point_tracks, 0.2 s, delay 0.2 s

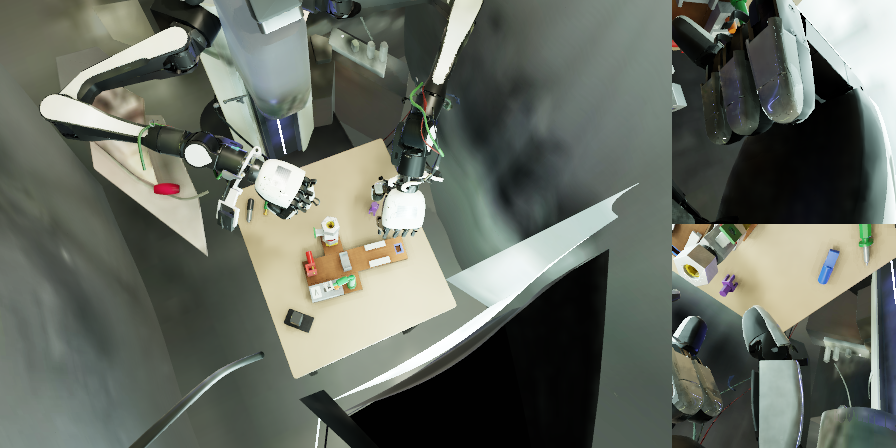R -86 -51 1297, 47 -12 88, -85 -32 41, 31, tips 43 102 66, 46 44 72, 22 75 5, 35 74 -9, 46 75 -28. L 100 -36 1391, -78 8 62, 8 100 -2, 34, tips 38 -104 73, 39 -44 75, 22 -73 14, 36 -74 -2, 51 -73 -16. Camera 1452, 0 -28 -96
0: (265.6, 205.8, 1.191)
1: (306.5, 204.4, 1.286)
2: (287.2, 197.4, 1.307)
3: (0.043, 0.102, 0.066)
4: (0.046, 0.044, 0.072)
5: (0.022, 0.075, 0.005)
6: (0.035, 0.074, -0.009)
7: (0.046, 0.075, -0.028)
10: (422.7, 204.0, 1.316)
11: (379.3, 220.3, 1.390)
12: (377.4, 197.5, 1.391)
13: (0.038, -0.104, 0.073)
14: (0.039, -0.044, 0.075)
15: (0.022, -0.073, 0.014)
16: (0.036, -0.074, -0.002)
17: (0.051, -0.073, -0.016)

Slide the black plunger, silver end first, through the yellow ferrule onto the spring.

0: (245.3, 195.2, 1.223)
1: (282.4, 195.9, 1.325)
2: (264.1, 191.8, 1.342)
10: (422.8, 203.9, 1.317)
11: (379.4, 221.4, 1.390)
12: (377.3, 196.3, 1.392)
13: (0.038, -0.103, 0.073)
14: (0.039, -0.045, 0.075)
